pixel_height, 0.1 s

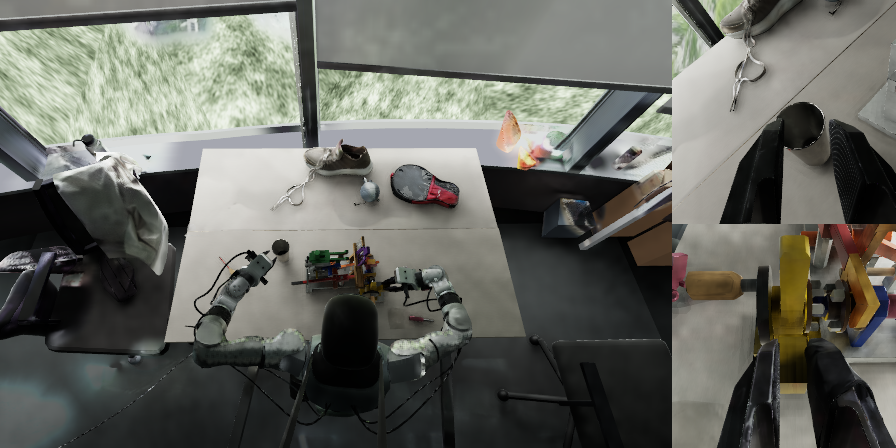R 186 1083 331, -87 49 -5, -5 0 100, 14. L -176 985 395, 47 41 78, 70 36 -61, 24. Camera 1154, 2 89 46, 100 -2 0

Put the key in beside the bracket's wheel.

R386287071500500500486 L263255161502486507501
